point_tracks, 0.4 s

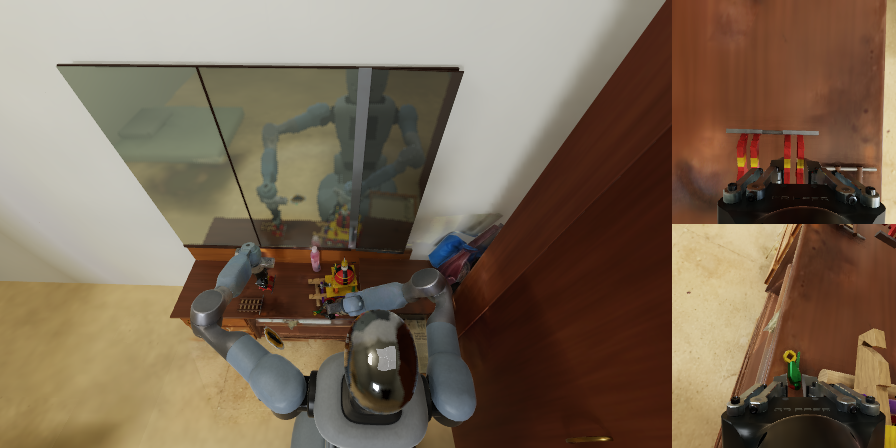R -80 449 1366, -53 37 76, -20 -93 31, 17. L -361 323 1387, 4 65 76, -2 76 -65, 21. Camera 1340, 0 -66 -75
0: (332.6, 308.9, 1.275)
1: (321.0, 315.4, 1.361)
2: (319.7, 308.1, 1.372)
10: (260.6, 274.5, 1.297)
11: (265.7, 289.9, 1.374)
12: (267.2, 282.7, 1.401)

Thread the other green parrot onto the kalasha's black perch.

0: (332.2, 309.1, 1.276)
1: (320.2, 313.7, 1.365)
2: (319.6, 309.6, 1.371)
10: (268.9, 279.4, 1.304)
11: (273.4, 292.7, 1.388)
12: (273.3, 289.3, 1.401)
